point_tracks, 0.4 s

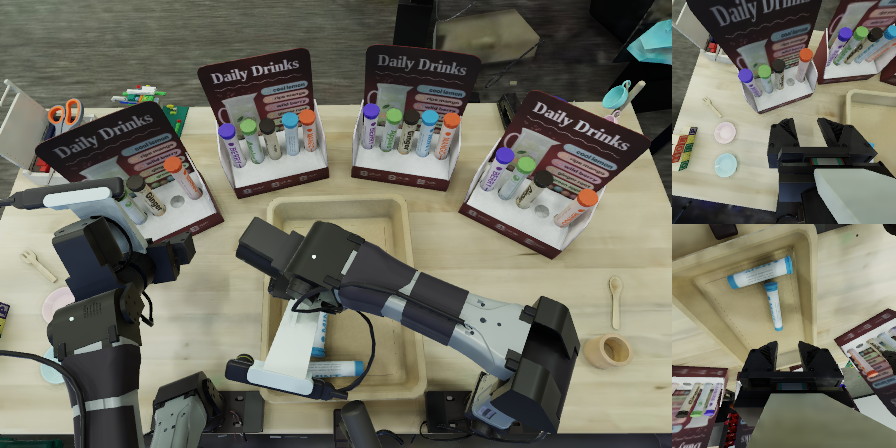R -46 115 718, -10 28 95, -97 -22 -4, 42. L -305 28 719, -9 -33 94, 99 -13 5, 49. Camera 844, -2 -43 -90
0: (313.0, 279.6, 0.604)
1: (327.2, 294.3, 0.719)
2: (291.9, 286.4, 0.717)
10: (134.5, 270.0, 0.607)
11: (179.9, 237.4, 0.721)
12: (139.3, 242.8, 0.718)

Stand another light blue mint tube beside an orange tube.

0: (311.6, 296.3, 0.618)
1: (334.8, 309.1, 0.730)
2: (298.8, 306.7, 0.732)
10: (134.4, 270.2, 0.607)
11: (180.3, 237.6, 0.721)
12: (139.2, 243.0, 0.718)
